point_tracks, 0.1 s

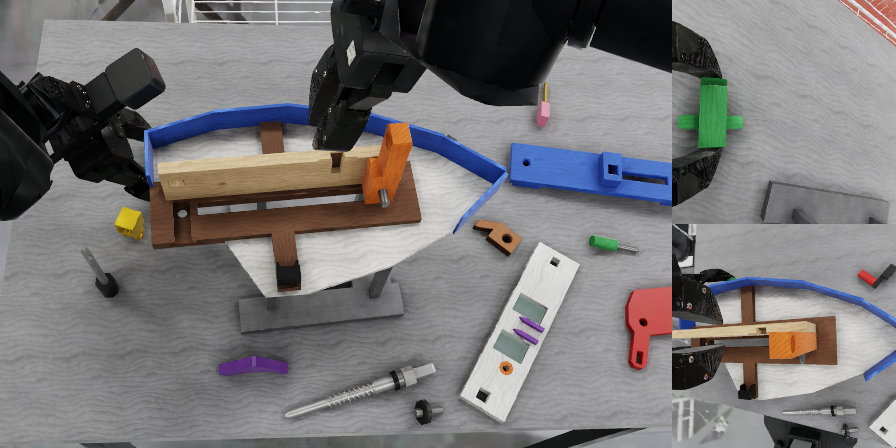R -15 -88 659, -34 41 85, 14 91 -39, 22. L -231 -82 957, 35 11 93, 42 87 -26, 68. Camera 867, 8 -40 -91
0: (368.9, 49.2, 0.558)
1: (317.1, 110.3, 0.667)
2: (322.9, 149.1, 0.651)
10: (106.4, 144.2, 0.846)
11: (176.3, 191.0, 0.946)
12: (153.1, 135.7, 0.968)

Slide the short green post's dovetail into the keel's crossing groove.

0: (368.9, 49.0, 0.558)
1: (317.1, 109.9, 0.667)
2: (323.0, 149.3, 0.651)
10: (105.4, 139.4, 0.835)
11: (170.5, 173.7, 0.941)
12: (158.2, 144.4, 0.953)
